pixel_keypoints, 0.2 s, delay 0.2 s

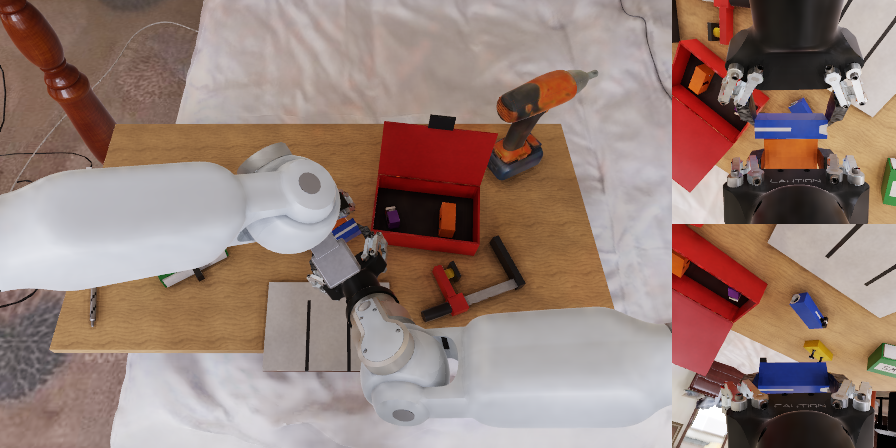R 1 25 785, -25 -46 85, -85 53 4, 80. L -17 -5 789, 9 5 99, -84 55 5, 60. Camera 987, -1 -50 -87

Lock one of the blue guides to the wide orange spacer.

R521586500532492499468552500 L480487498471512498507477498
